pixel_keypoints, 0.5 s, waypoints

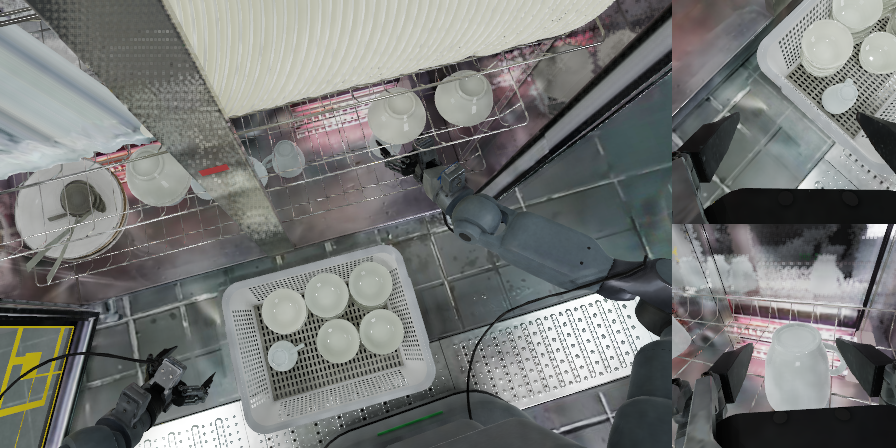R 130 -213 1062, -52 -69 50, 83 -54 13, 78. L -302 293 976, 28 -25 93, 85 51 -12, 100. Camera 1318, 0 -22 -98

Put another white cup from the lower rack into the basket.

R583407508542369510561352506 L326751500385726500338678500
